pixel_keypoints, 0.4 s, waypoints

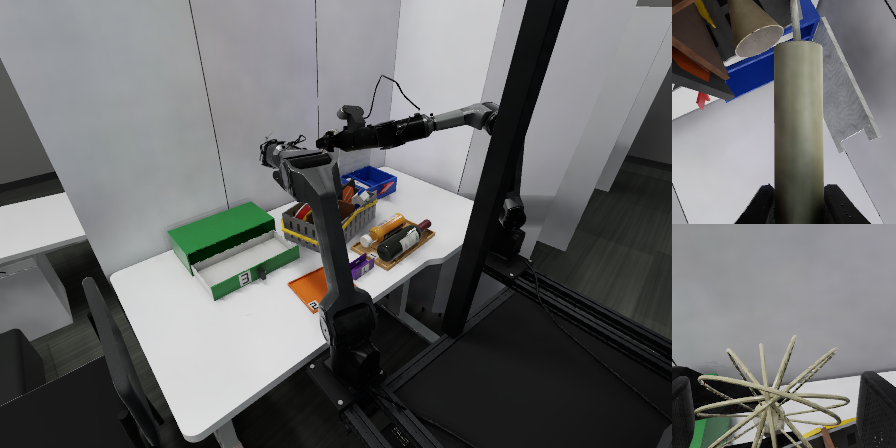R -22 -239 994, -69 -8 72, 72 -18 68, 65. L -64 -188 1047, 42 -7 91, -66 -70 25, 18. Camera 662, 0 -84 -54

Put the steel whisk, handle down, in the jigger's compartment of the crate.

R523373501487380514498379487 L459404500478407498481413502
